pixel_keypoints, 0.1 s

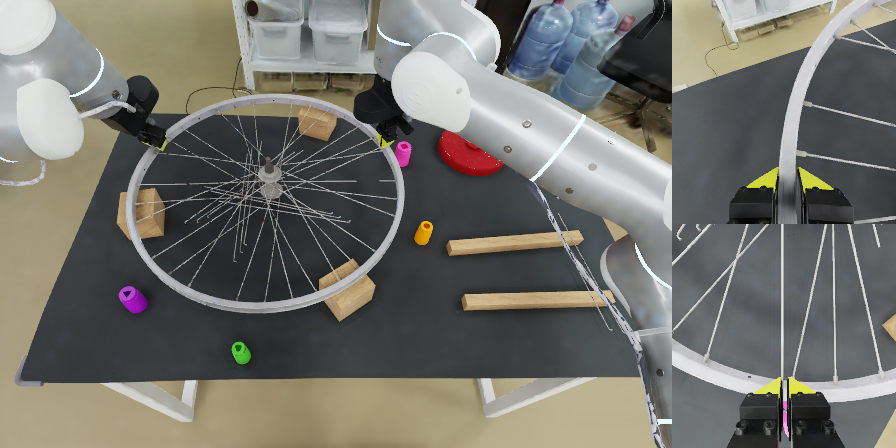R 112 -184 866, -4 56 83, -48 -74 48, 4. L -404 -180 877, 9 27 96, 93 33 -18, 14. Camera 722, 4 -56 -83

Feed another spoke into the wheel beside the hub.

R547320498539391498536384494 L291340500327384501320379498
